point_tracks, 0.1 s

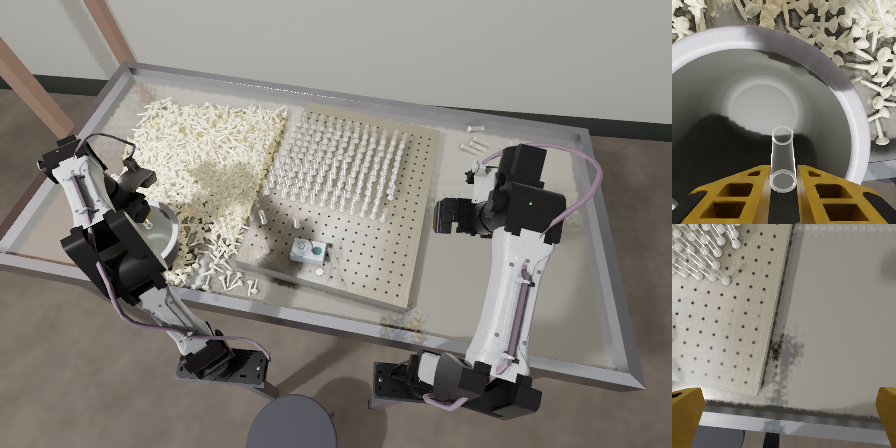R 263 -5 707, 2 5 100, 100 7 -2, 94. L -483 -22 874, 2 37 93, 95 29 -14, 12. Camera 958, 2 -49 -87
0: (494.2, 217.0, 0.588)
1: (439.7, 219.3, 0.709)
2: (497.5, 223.5, 0.706)
10: (108.5, 192.7, 0.763)
11: (144.4, 216.8, 0.872)
12: (132.9, 213.0, 0.876)

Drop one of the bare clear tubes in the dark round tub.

0: (494.2, 216.9, 0.588)
1: (439.7, 219.2, 0.709)
2: (497.5, 223.4, 0.706)
10: (103.4, 199.0, 0.770)
11: (139.4, 221.7, 0.879)
12: (130.0, 218.6, 0.883)
